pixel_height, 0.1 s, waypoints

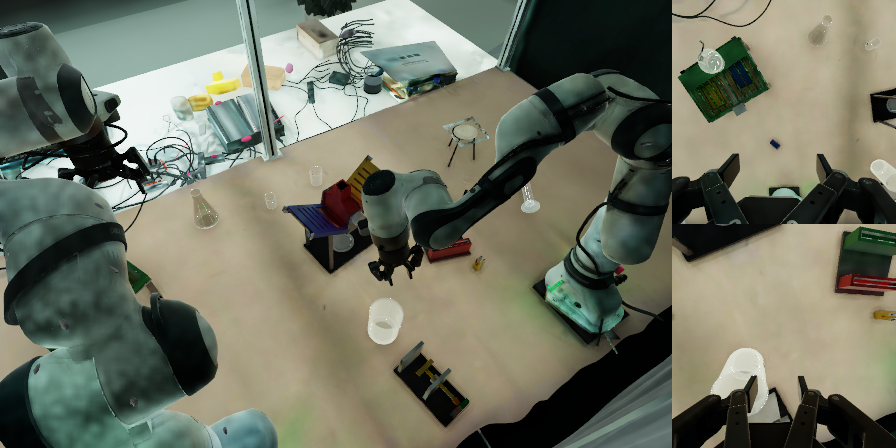R 164 964 548, 22 97 -5, 94 -20 28, 49. L -444 656 557, 3 100 -5, 89 0 46, 88. Camera 1154, 0 80 60, 100 0 0

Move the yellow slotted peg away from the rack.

R413272205488474490501
